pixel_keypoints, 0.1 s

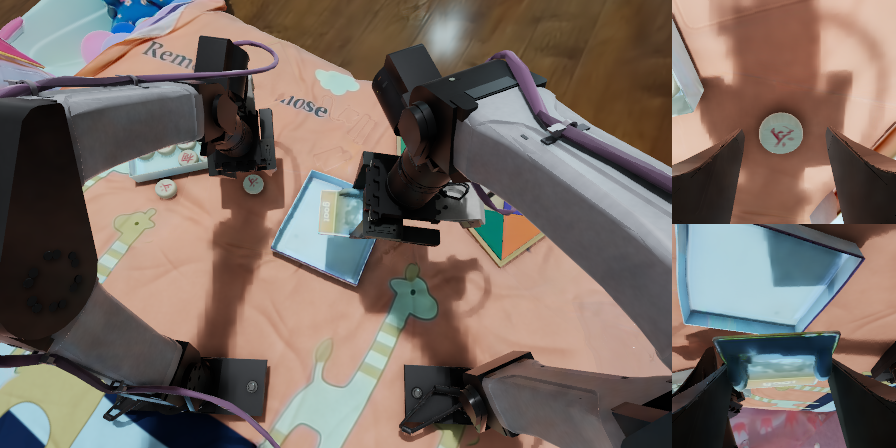R 37 -18 503, -17 33 93, -5 94 -35, 70. L -154 -99 637, 0 -2 100, 100 -9 -1, 62. Camera 601, -2 -35 -94

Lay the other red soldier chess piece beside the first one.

R551423500526442498524523502 L400422535440438530395444527
